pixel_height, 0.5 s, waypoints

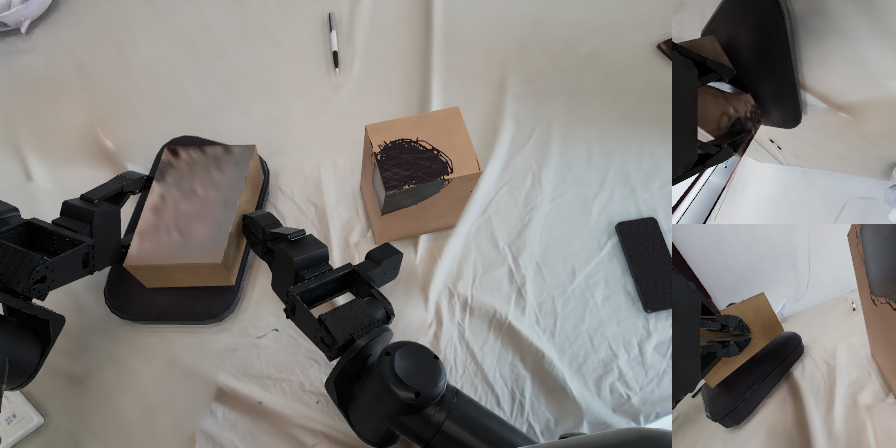R -119 748 312, -61 36 71, -12 84 -53, 5. L -259 749 337, 40 68 61, 13 -71 69, 66. Camera 904, 0 92 38, 100 0 0

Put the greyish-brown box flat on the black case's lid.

R225213148502498500501 L149196138501505499499
